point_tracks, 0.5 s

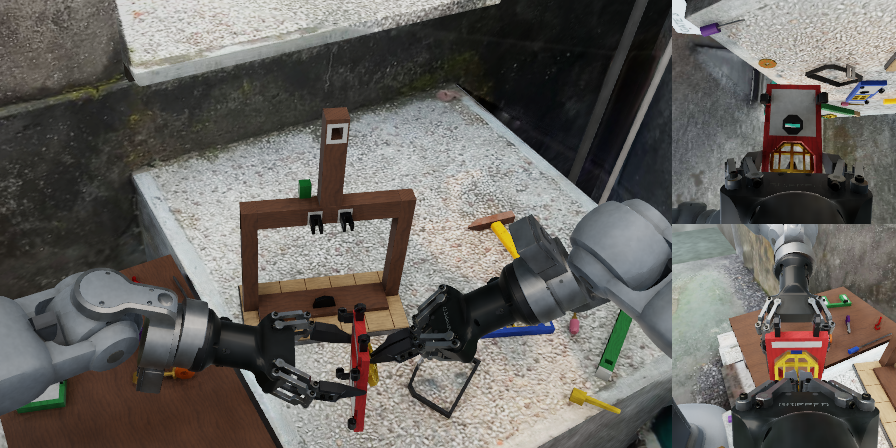R 45 153 822, -84 43 34, -7 -70 71, 3. L 23 166 832, 93 22 30, -7 -69 72, 70. Camera 869, 7 -72 -69
0: (469.0, 316.9, 0.782)
1: (376.3, 365.5, 0.814)
2: (374.1, 348.9, 0.831)
10: (256.6, 349.1, 0.796)
11: (352.2, 335.2, 0.864)
12: (359.1, 399.9, 0.800)

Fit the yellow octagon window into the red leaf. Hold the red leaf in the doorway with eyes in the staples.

0: (471.7, 320.3, 0.786)
1: (373.1, 361.0, 0.810)
2: (371.3, 346.5, 0.824)
10: (256.7, 349.0, 0.796)
11: (353.7, 349.0, 0.849)
12: (357.5, 383.8, 0.815)
